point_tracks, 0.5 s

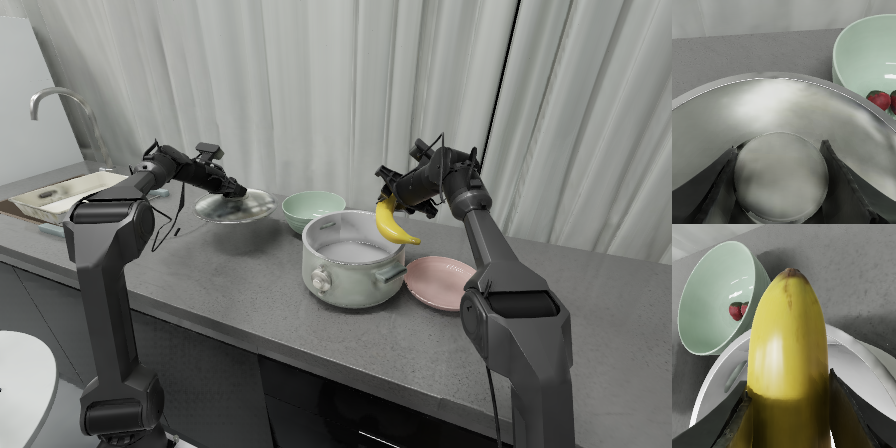R 121 -52 724, -34 21 92, 78 60 16, 37. L -276 -94 887, 41 17 90, 85 28 -44, 43. Camera 517, 0 -87 -49
0: (421.5, 183.7, 0.614)
1: (380.6, 193.0, 0.719)
2: (399.7, 208.6, 0.728)
10: (200.8, 176.7, 0.780)
11: (243.6, 192.5, 0.873)
12: (227.2, 187.0, 0.901)

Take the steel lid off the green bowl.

0: (387.6, 182.0, 0.623)
1: (344.7, 188.5, 0.716)
2: (360.7, 202.2, 0.733)
10: (184.0, 202.1, 0.789)
11: (228.4, 212.1, 0.883)
12: (214.6, 207.1, 0.909)
